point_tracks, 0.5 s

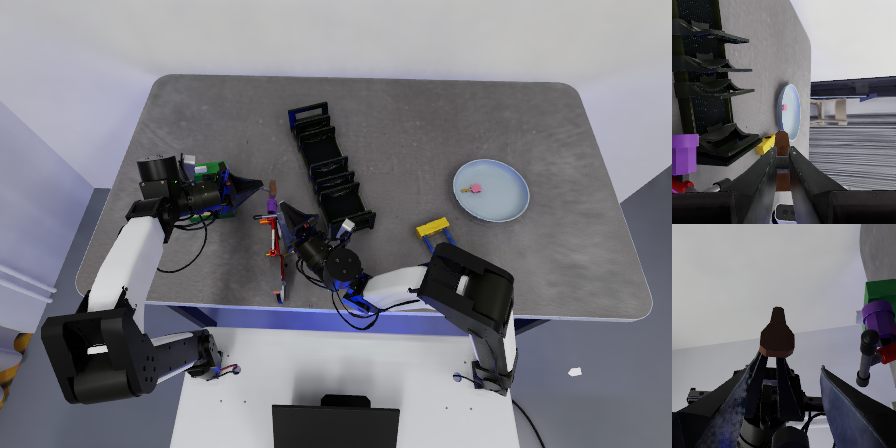R -108 -23 751, -63 -74 23, -24 47 85, 42. L -164 -78 756, 82 -26 52, 36 -47 -80, 8. Camera 852, -1 -46 -89
0: (319.4, 257.6, 0.723)
1: (285.1, 205.1, 0.725)
2: (281.6, 219.9, 0.778)
10: (197.7, 199.0, 0.694)
11: (257.8, 182.1, 0.744)
12: (255.3, 189.6, 0.767)

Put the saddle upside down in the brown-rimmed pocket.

0: (312.0, 281.6, 0.688)
1: (271.8, 236.3, 0.728)
2: (288.0, 246.3, 0.780)
10: (182.6, 192.4, 0.710)
11: (237.9, 186.3, 0.793)
12: (233.7, 190.9, 0.806)
